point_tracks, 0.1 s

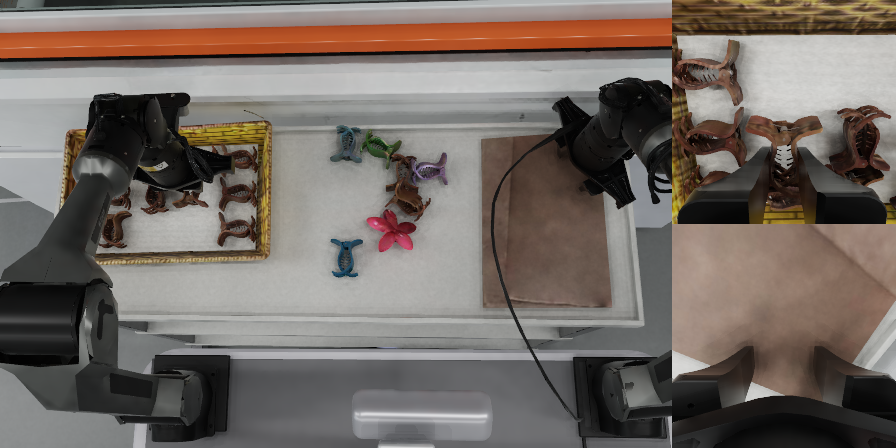R 346 -81 928, 7 21 97, -46 -86 22, 51. L -211 -58 929, 9 25 96, -100 3 9, 19. Camera 846, -9 -25 -96
0: (605.1, 139.6, 0.811)
1: (590.7, 188.8, 0.920)
2: (564.1, 147.2, 0.936)
10: (159.8, 154.2, 0.814)
11: (176.3, 184.3, 0.931)
12: (202.7, 183.4, 0.928)

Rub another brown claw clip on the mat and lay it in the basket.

0: (607.2, 144.0, 0.809)
1: (594.5, 195.3, 0.915)
2: (566.7, 155.0, 0.933)
10: (160.0, 154.7, 0.815)
11: (182.8, 184.6, 0.931)
12: (196.4, 184.1, 0.930)
